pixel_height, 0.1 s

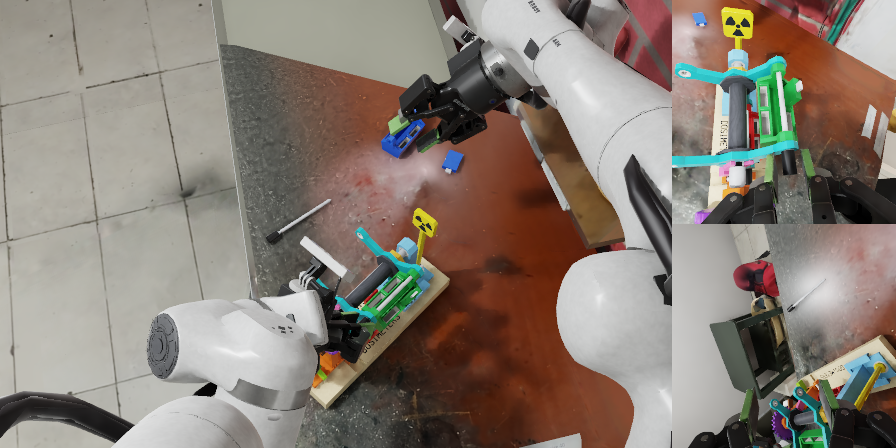R 108 931 712, -69 71 -11, 71 70 4, 61. L 31 1001 437, 62 69 37, 70 -28 -65, 26. Camera 1208, 0 86 51, 100 0 0

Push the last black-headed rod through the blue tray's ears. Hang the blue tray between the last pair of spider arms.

R409134274504494497501 L354326213500500500499
